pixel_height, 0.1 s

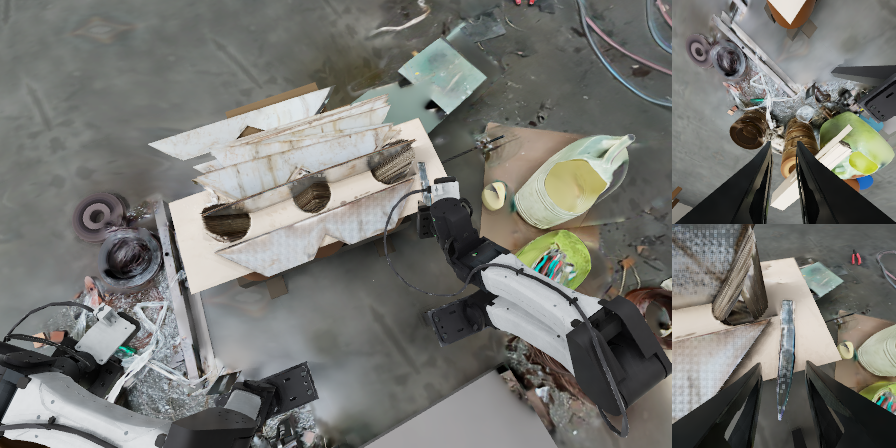R 219 854 282, -11 67 74, 99 -1 15, 46. L -403 715 -59, -10 99 5, 87 11 -48, 27. Camera 892, 0 96 26, 100 0 0

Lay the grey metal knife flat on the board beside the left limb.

R431201044502503501501 L101362185502502505501
